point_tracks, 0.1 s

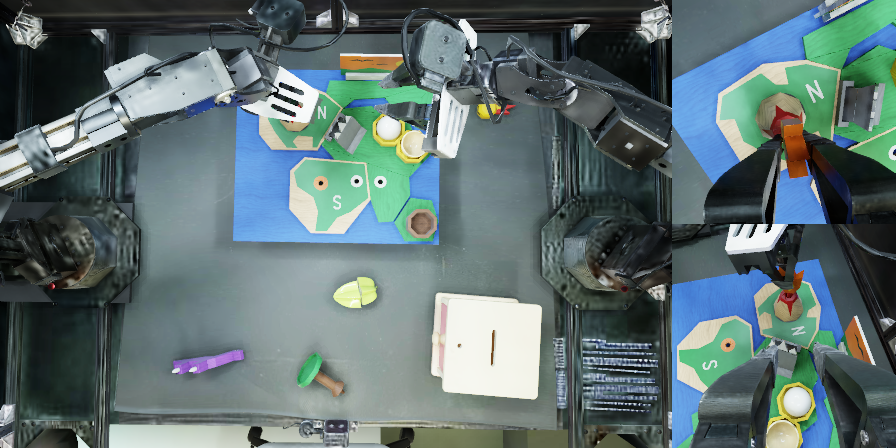R 63 -164 594, -78 -12 61, 19 -98 5, 23. L -74 -186 697, 26 -17 95, 90 40 -17, 11. Camera 861, -2 -5 -100
0: (474.7, 91.7, 0.521)
1: (381.8, 113.4, 0.593)
2: (388.0, 81.0, 0.596)
10: (253.0, 92.5, 0.583)
11: (295.9, 104.5, 0.694)
12: (278.0, 97.3, 0.699)

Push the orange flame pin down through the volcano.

0: (474.7, 91.7, 0.521)
1: (381.8, 113.3, 0.593)
2: (388.0, 81.0, 0.595)
10: (259.0, 97.7, 0.590)
11: (297.6, 108.7, 0.702)
12: (286.0, 104.0, 0.706)
